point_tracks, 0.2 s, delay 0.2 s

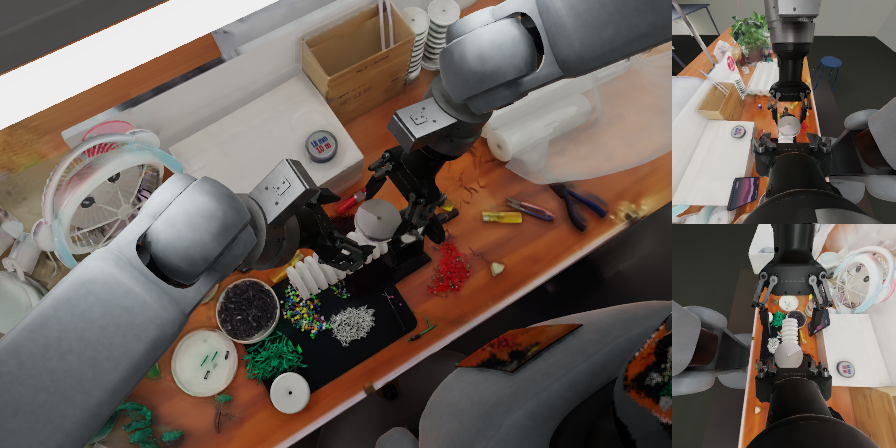R 66 -9 779, -31 52 79, -55 -78 30, 65. L 27 -2 735, 52 -4 85, 55 78 -30, 84. Camera 996, 0 -36 -93
0: (417.2, 167.6, 0.684)
1: (398.4, 241.1, 0.766)
2: (364.8, 195.6, 0.791)
10: (305.8, 227.0, 0.633)
11: (377.7, 253.2, 0.719)
12: (335.0, 193.8, 0.750)

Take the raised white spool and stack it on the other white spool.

0: (417.4, 168.4, 0.683)
1: (396.6, 239.0, 0.767)
2: (367.1, 199.2, 0.790)
10: (314.2, 229.2, 0.656)
11: (385.9, 251.3, 0.741)
12: (343.7, 193.4, 0.771)
